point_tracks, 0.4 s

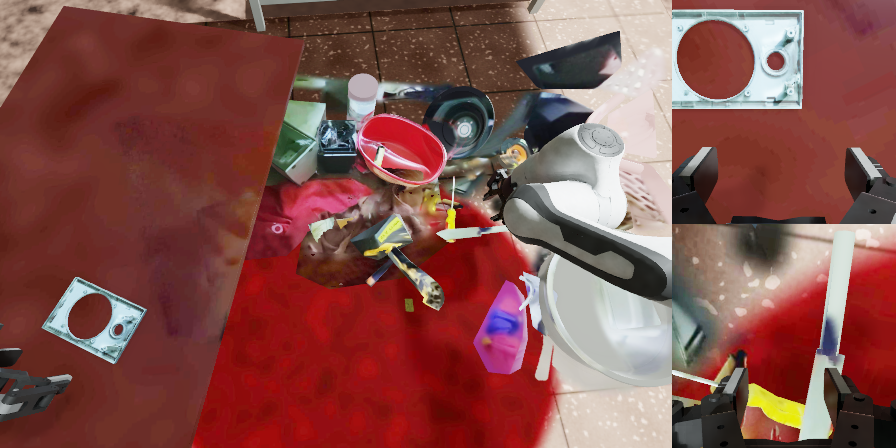R 399 -44 812, -4 27 96, 25 94 -25, 46. L -392 191 415, 0 32 95, 92 37 -13, 74. Camera 873, 0 -32 -95
0: (521.2, 189.1, 0.697)
1: (488.3, 195.0, 0.820)
2: (497.9, 218.9, 0.804)
10: (-79.3, 385.1, 0.302)
11: (63.9, 386.1, 0.409)
12: (6.2, 355.6, 0.421)

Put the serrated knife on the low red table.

0: (533.3, 201.8, 0.703)
1: (501.8, 208.0, 0.827)
2: (509.4, 232.1, 0.806)
10: (-79.5, 384.9, 0.302)
11: (63.9, 386.1, 0.409)
12: (6.1, 355.4, 0.421)
